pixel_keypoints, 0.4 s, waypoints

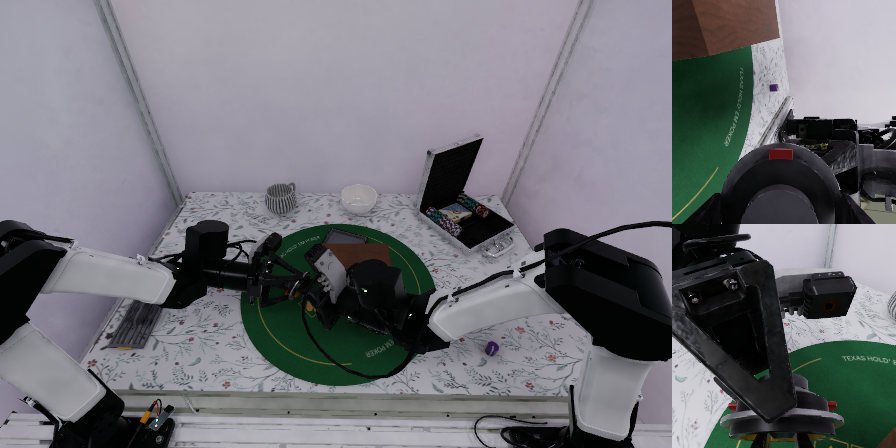R -63 128 633, -82 -14 55, 53 -55 65, 15. L -83 123 637, 98 18 13, 21 -65 -73, 67. Camera 655, 0 -76 -65

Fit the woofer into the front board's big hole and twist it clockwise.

R520620500466601506472589494 L399577500462575506457604495
